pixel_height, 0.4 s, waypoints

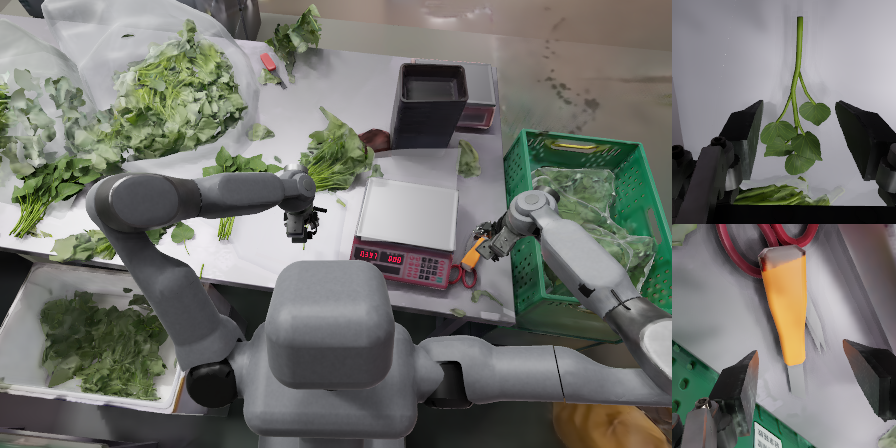R 435 989 454, 4 98 20, -77 -10 63, 59. L -95 1016 522, 0 98 17, -100 0 1, 50. Camera 1095, 0 88 47, 100 0 0

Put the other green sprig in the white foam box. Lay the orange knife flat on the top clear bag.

R485245106500500500499 L304228077500502500499
